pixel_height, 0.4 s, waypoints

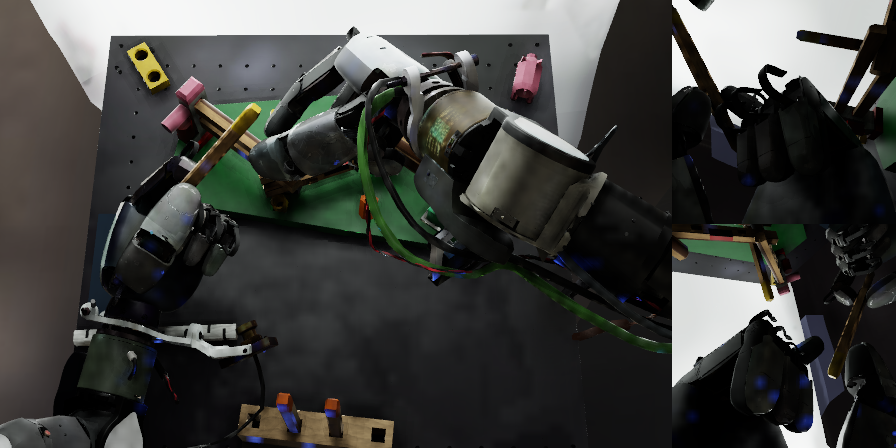R -68 616 319, -99 8 13, -16 -48 -86, 22, tips 40 94 66, 43 47 71, 23 74 2, 36 73 -13, 47 71 -29. L -141 664 306, 16 -89 42, 14 44 89, 9, tips 35 -89 74, 32 -51 76, 25 -73 17, 41 -70 5, 56 -67 -8. Camera 854, -3 93 37, 100 3 0

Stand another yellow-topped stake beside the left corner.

R228137238500501498507i500500500l500500500 L188184189500500500491i500500500
